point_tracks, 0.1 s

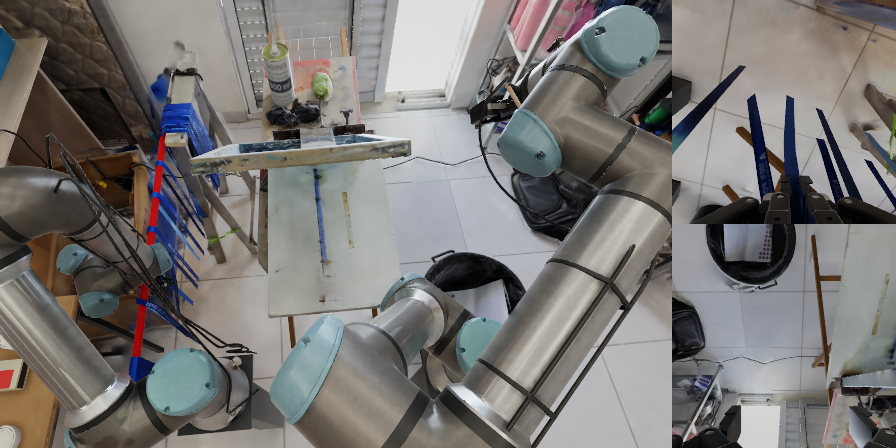R 308 -192 740, -1 3 100, -100 8 -2, 88. L -525 181 1232, 40 31 86, -39 -80 47, 10. Camera 989, -3 -49 -87
0: (533.5, 99.8, 0.620)
1: (528.9, 119.4, 0.741)
2: (472.1, 123.8, 0.739)
10: (135.3, 274.4, 1.128)
11: (166.8, 277.9, 1.239)
12: (168.6, 286.1, 1.225)

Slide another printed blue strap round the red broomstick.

10: (135.3, 274.4, 1.128)
11: (167.1, 279.3, 1.236)
12: (168.3, 284.8, 1.227)
